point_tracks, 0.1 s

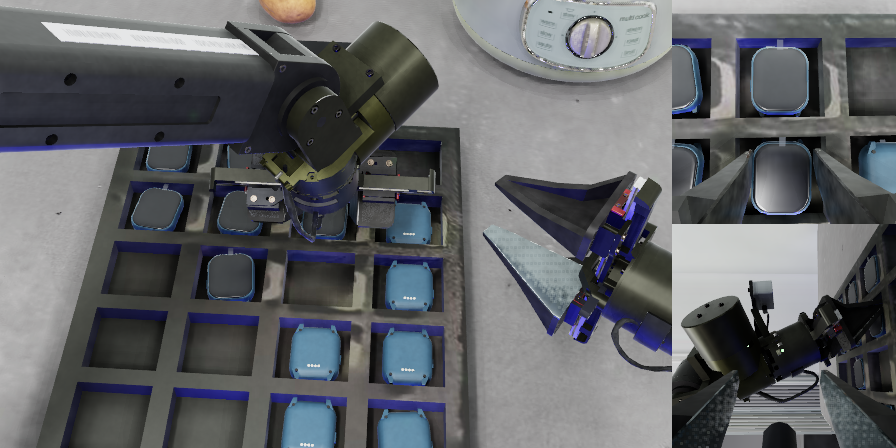R 115 -6 585, -80 -48 36, 0 60 80, 52. L -8 -16 737, 4 20 98, 100 5 -5, 42. Camera 625, 0 -60 -80
0: (671.6, 306.6, 0.542)
1: (514.7, 181.2, 0.556)
2: (497.7, 245.8, 0.614)
10: (318.4, 168.8, 0.620)
11: (362.7, 206.9, 0.736)
12: (290.4, 203.3, 0.739)

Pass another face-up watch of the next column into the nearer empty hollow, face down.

0: (671.6, 306.7, 0.542)
1: (514.7, 181.2, 0.556)
2: (497.7, 245.7, 0.614)
10: (317.5, 170.4, 0.621)
11: (353.6, 209.0, 0.737)
12: (298.3, 205.7, 0.740)
